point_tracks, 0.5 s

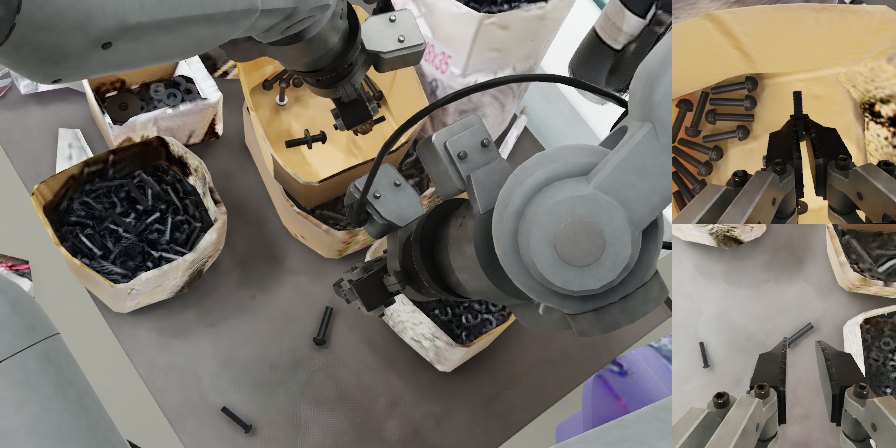R 13 51 803, -39 18 90, 77 -47 43, 21. L 25 -94 890, 22 28 94, 39 85 -34, 5. Camera 860, 10 -41 -90
0: (416.8, 263.2, 0.694)
1: (332.2, 295.9, 0.794)
2: (369.2, 272.2, 0.811)
10: (334.4, 70.3, 0.778)
11: (367.9, 135.5, 0.886)
12: (357.3, 114.0, 0.894)

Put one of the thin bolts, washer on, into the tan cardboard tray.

0: (384.7, 293.2, 0.716)
1: (312.7, 318.2, 0.820)
2: (355.1, 303.5, 0.835)
10: (335.9, 65.6, 0.771)
11: (372.6, 138.9, 0.876)
12: (355.3, 104.3, 0.890)
